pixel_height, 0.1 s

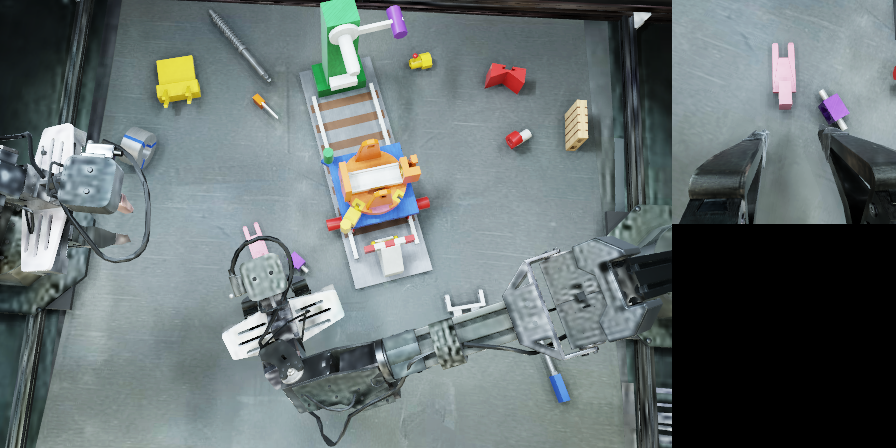R -81 904 138, -22 73 65, 93 -3 36, 37. L -239 721 184, 51 86 -3, 4 1 100, 27. Camera 948, 1 97 25, 100 -1 0

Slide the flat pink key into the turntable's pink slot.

R269284051501500504499 L126226218500500504499
